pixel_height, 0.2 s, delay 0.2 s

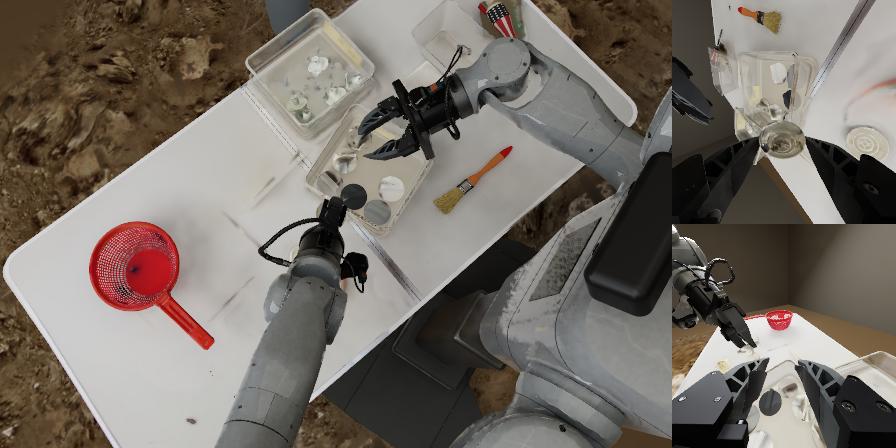R 56 885 353, -88 33 -35, -35 7 94, 39. L -13 929 236, 12 71 69, -30 69 -66, 54. Camera 1060, 0 97 23, 100 0 0

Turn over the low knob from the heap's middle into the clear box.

R360155168496479508488 L330206144520501483486
